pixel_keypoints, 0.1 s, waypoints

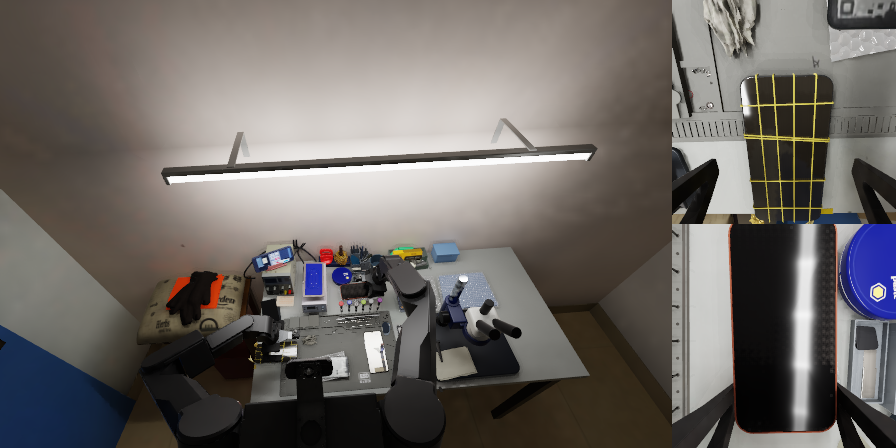R 142 285 1323, -37 60 71, -11 -79 61, 70. L -216 467 1148, 17 68 71, 4 72 -69, 99. Camera 1196, -2 -70 -72

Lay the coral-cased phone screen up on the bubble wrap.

R545577499533605509531589490 L433663502442710498445659505
